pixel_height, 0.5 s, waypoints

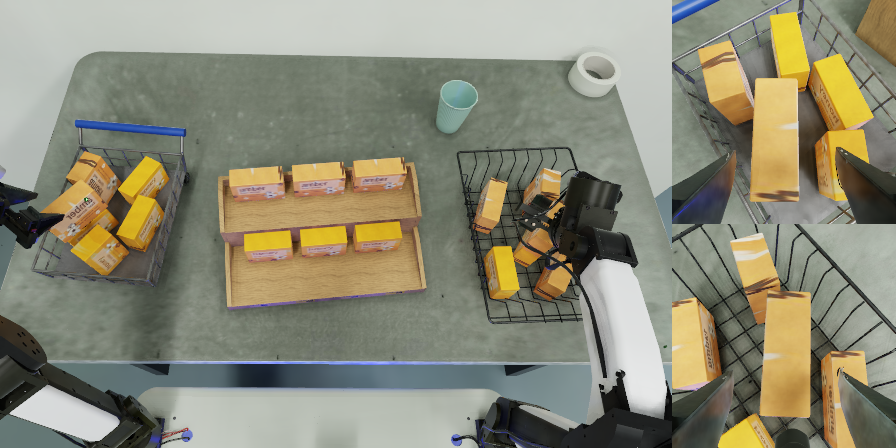R 412 721 345, 31 81 51, 83 3 -55, 62. L -459 677 347, 35 80 49, 81 0 -59, 63. Camera 883, 3 90 43, 100 -3 0

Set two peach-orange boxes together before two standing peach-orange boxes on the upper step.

R561224161496503498499 L042206202497503501499
